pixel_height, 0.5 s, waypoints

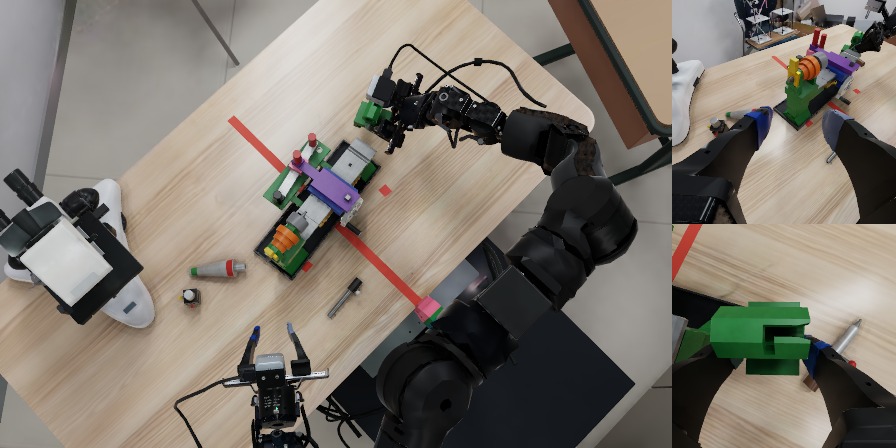R 76 1323 528, -59 77 23, 37 1 93, 46. L -102 1183 107, -8 26 96, 100 0 9, 44. Camera 1402, 0 97 23, 100 0 0

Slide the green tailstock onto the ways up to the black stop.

R379124116499523501489 L273328218500500500499
